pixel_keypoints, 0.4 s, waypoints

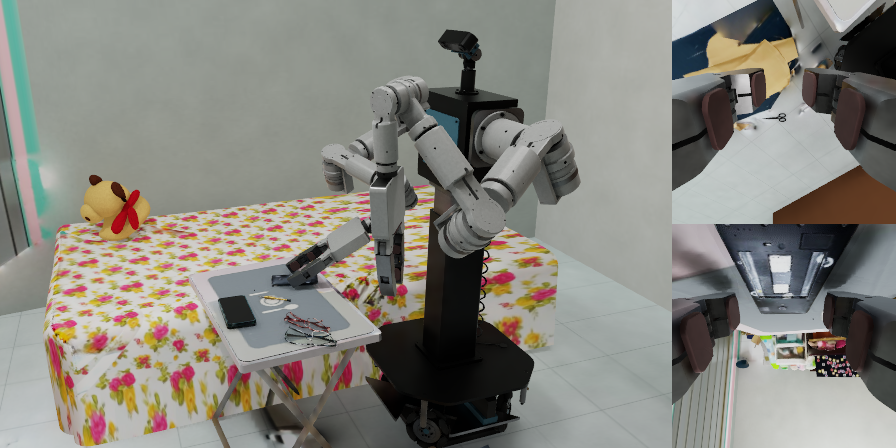R -144 163 2052, -84 54 9, 10 31 -95, 101. L 135 149 1514, 7 92 39, 36 -39 85, 51. Camera 881, 0 -94 -34

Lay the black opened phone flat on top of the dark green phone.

R487546500456567496457586505 L554525500560583498552602502
